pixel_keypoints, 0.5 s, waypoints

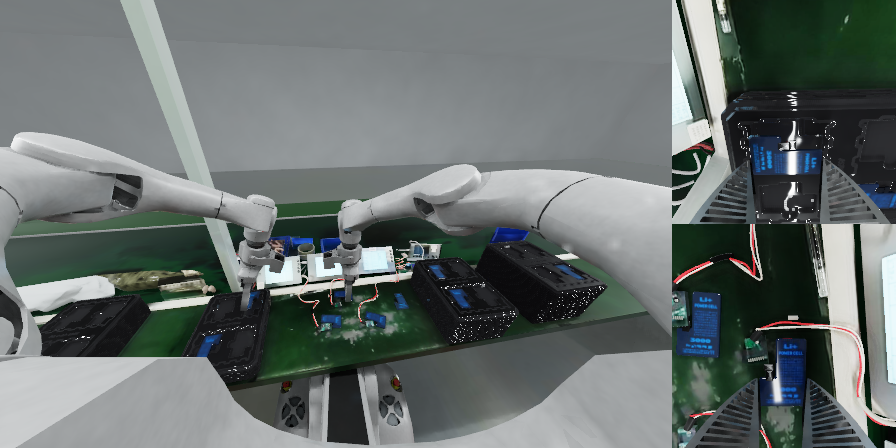R 47 284 771, 0 88 47, -4 -47 88, 47. L -316 262 668, -32 85 41, 16 48 -86, 71. Base. Camera 654, 0 -88 -48

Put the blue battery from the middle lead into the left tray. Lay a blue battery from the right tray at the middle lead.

R512572502512613511511597496 L416575502410627509415599495 B500500500
